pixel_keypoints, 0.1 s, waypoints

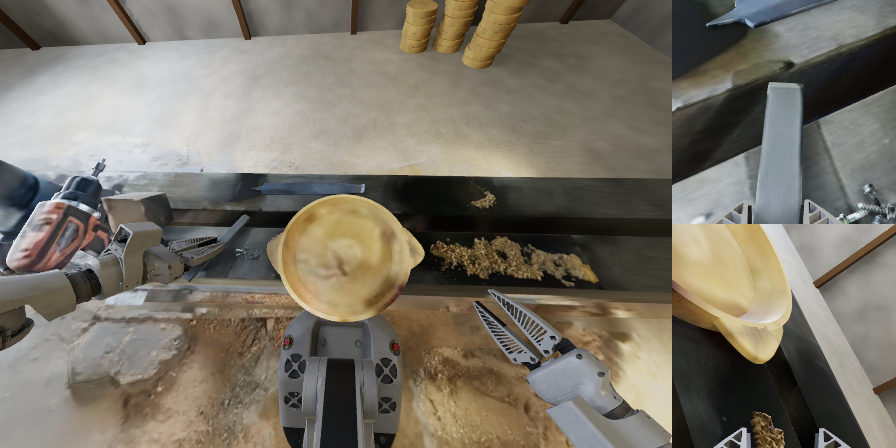R 316 161 420, -35 -61 71, 40 -78 -47, 32. L -334 54 567, 36 -19 91, 87 43 -25, 24. Base. Camera 563, -2 -46 -89

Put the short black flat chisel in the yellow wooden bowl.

R715712502640628505662602498 L330545434384525453378521442 B499500499
